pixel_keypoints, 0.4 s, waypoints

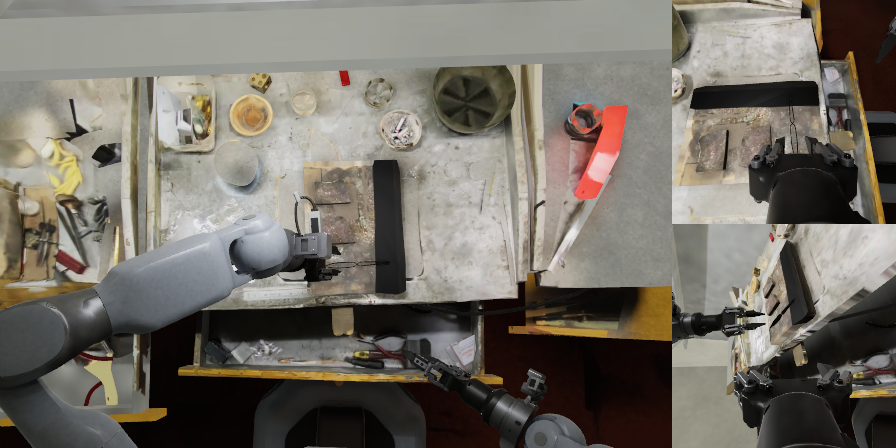R 151 253 1088, -72 -38 58, 51 28 82, 89. L 4 79 1139, 44 16 88, 1 98 -19, 35. Camera 1215, 0 -18 -98

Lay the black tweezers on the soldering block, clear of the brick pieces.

R629743500564689498588696502 L421520463456576459460494468
